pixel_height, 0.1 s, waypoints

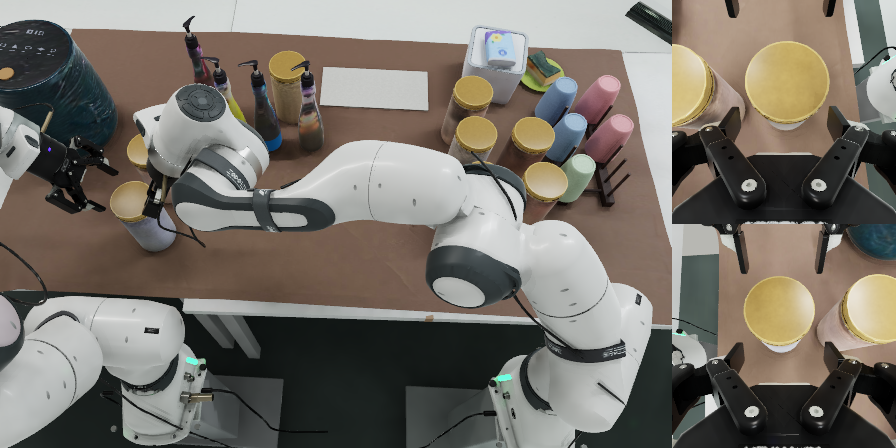R -360 877 504, -49 87 6, 11 0 99, 82. L -456 888 512, 56 83 -6, -11 0 -99, 82. Camera 1077, 0 90 44, 100 0 0

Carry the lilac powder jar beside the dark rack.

R152197190499499497499 L104193189500499504501
